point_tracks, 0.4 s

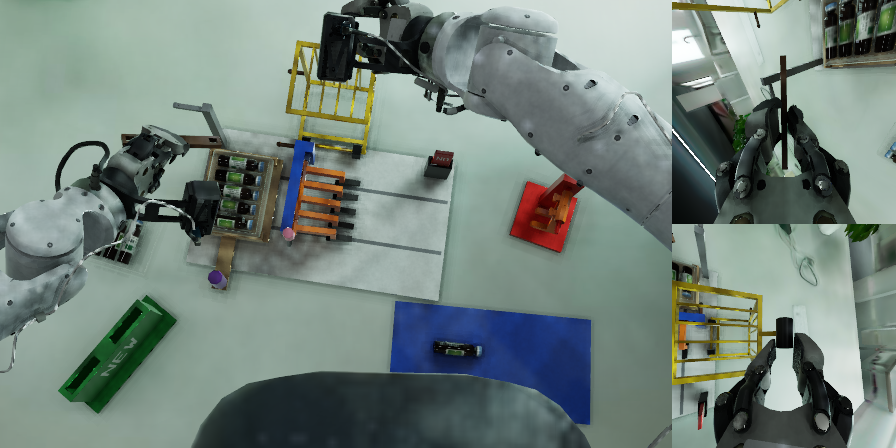R 22 -247 855, -63 -36 68, 13 -92 -37, 21. L -221 -107 918, 37 -56 74, -28 69 67, 7. Camera 1028, 0 -24 -97
0: (423.5, 41.8, 0.773)
1: (351.4, 41.2, 0.863)
2: (355.9, 7.1, 0.848)
10: (114.8, 190.8, 0.829)
11: (168.5, 150.9, 0.927)
12: (171.0, 135.4, 0.909)

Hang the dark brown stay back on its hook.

0: (423.5, 41.7, 0.773)
1: (352.1, 36.2, 0.861)
2: (355.3, 12.1, 0.850)
10: (111.7, 182.5, 0.846)
11: (151.1, 141.8, 0.947)
12: (161.3, 136.0, 0.938)
